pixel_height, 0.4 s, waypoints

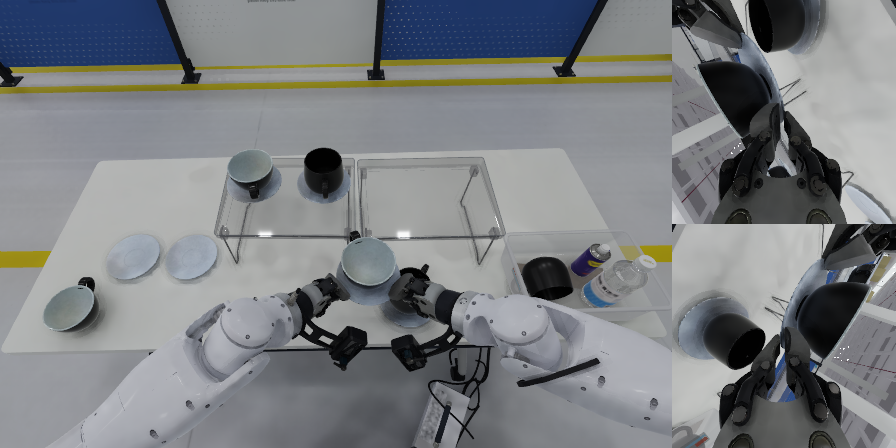R 107 632 284, -59 59 54, -51 -80 32, 6. L -6 630 284, 59 59 56, -51 80 -32, 5. Camera 780, -2 82 57, 100 2 0

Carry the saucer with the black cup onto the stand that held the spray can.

R419267185502500501494 L362267186502500498495
